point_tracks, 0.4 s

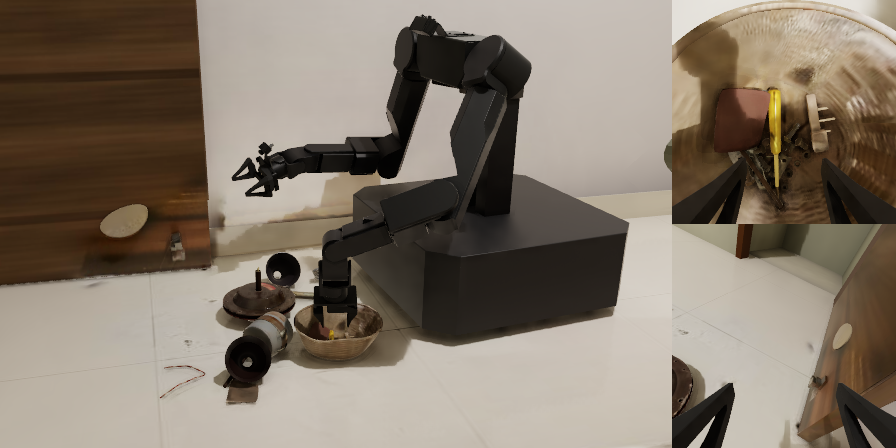R -268 -111 2074, -83 43 -35, -55 -57 61, 79. L -1 240 1772, 1 81 59, 100 -2 1, 57. Camera 902, 0 -94 -34
0: (278.5, 168.4, 2.116)
1: (250.6, 194.7, 2.044)
2: (234.2, 176.0, 2.104)
10: (335.1, 284.8, 1.701)
11: (351.2, 322.0, 1.772)
12: (319.7, 322.5, 1.771)

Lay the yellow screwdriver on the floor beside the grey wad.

0: (278.5, 168.4, 2.116)
1: (250.6, 194.7, 2.044)
2: (234.2, 175.9, 2.105)
10: (333.3, 285.0, 1.696)
11: (349.7, 322.8, 1.765)
12: (317.6, 323.4, 1.763)
